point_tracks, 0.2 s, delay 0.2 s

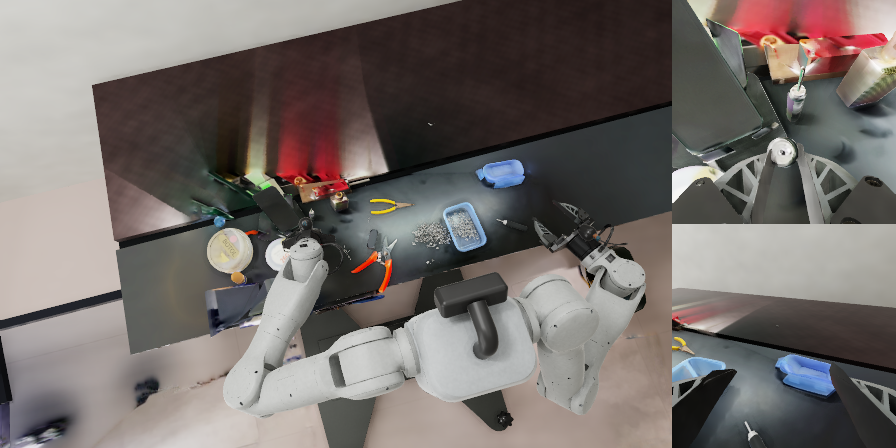R 593 -36 1301, -55 -70 46, 82 -55 16, 82. L -82 17 1386, -4 -32 95, 99 -11 1, 20. Camera 1413, 0 -25 -97
0: (579.3, 241.4, 1.246)
1: (532.0, 221.1, 1.293)
2: (559.1, 201.4, 1.309)
10: (308.2, 244.2, 1.272)
11: (315.6, 229.0, 1.386)
12: (302.2, 230.5, 1.386)

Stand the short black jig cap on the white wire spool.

10: (298.1, 250.0, 1.271)
11: (306.6, 235.6, 1.385)
12: (297.0, 235.3, 1.385)
